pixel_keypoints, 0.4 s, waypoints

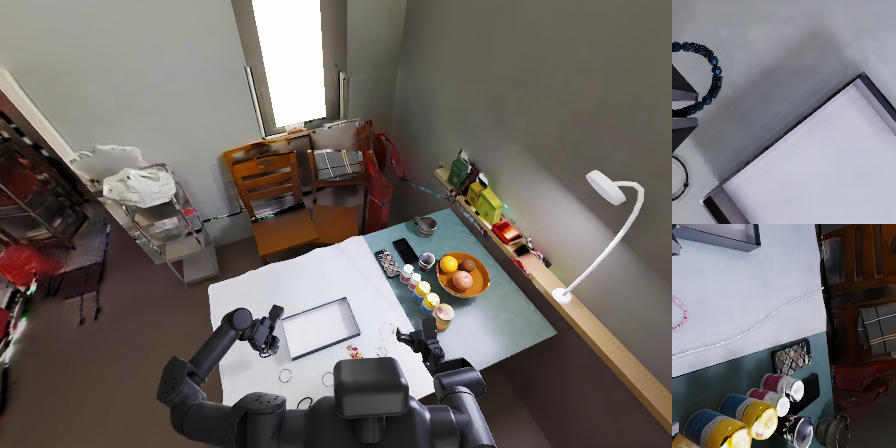R 282 378 1128, -15 -24 96, 98 -14 12, 107. L -258 507 1203, 2 64 77, 95 24 -22, 13. Camera 1316, -2 -64 -77

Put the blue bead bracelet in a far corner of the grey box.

L455634542462654540457651538
